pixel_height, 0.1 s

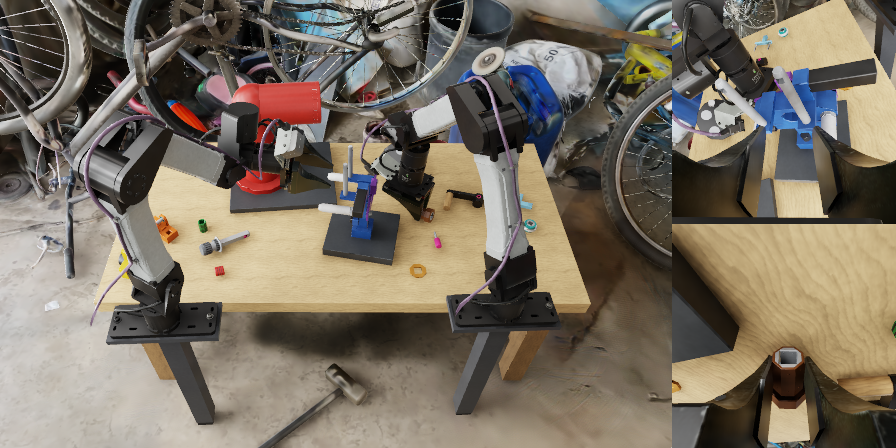R 201 984 901, -4 100 0, 52 2 86, 26. L -17 784 821, 99 13 -5, -9 34 -94, 41. Camera 1402, 0 75 66, 100 0 0

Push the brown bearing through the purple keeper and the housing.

R417211416501500499474 L326174618500500500501
